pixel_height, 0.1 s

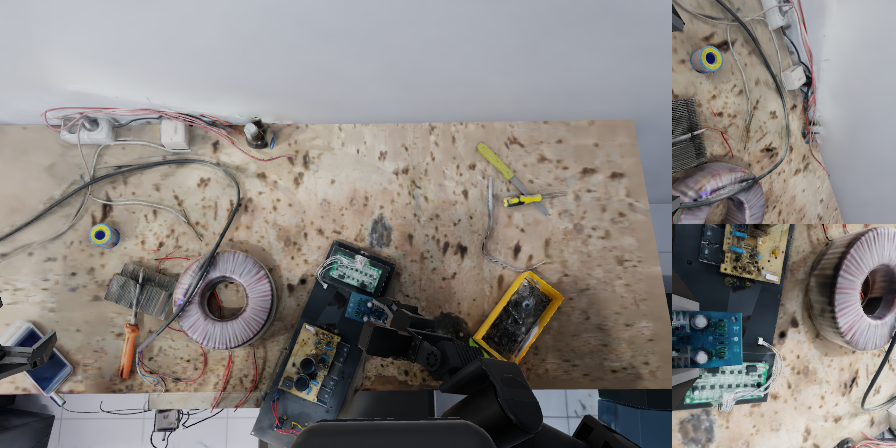R 78 882 40, -47 80 37, 30 -25 92, 43. L -496 769 42, 40 58 70, 87 0 -50, 107. Camera 1026, 0 97 24, 100 0 0

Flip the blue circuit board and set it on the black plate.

R375323146497497502484
